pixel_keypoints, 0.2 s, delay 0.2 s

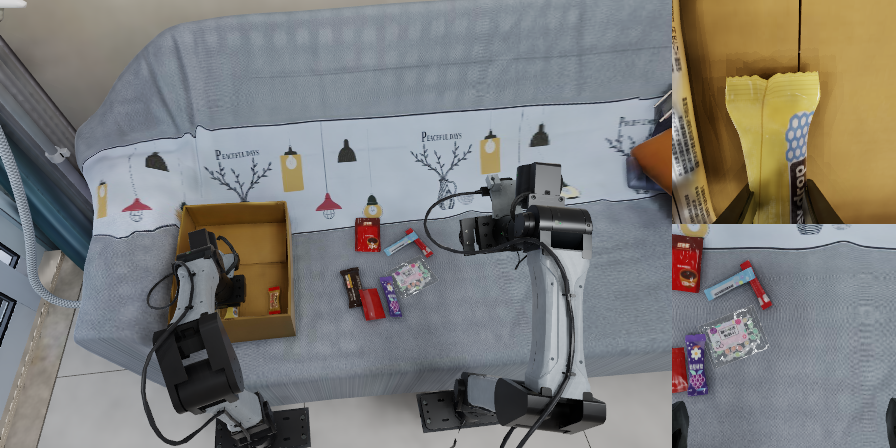R 298 21 780, -4 6 100, 99 -11 5, 98. L -255 192 977, 5 47 88, 99 -11 0, 23. Camera 985, -3 -53 -85

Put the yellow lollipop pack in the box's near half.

R680512500 L381592505403615505389617505
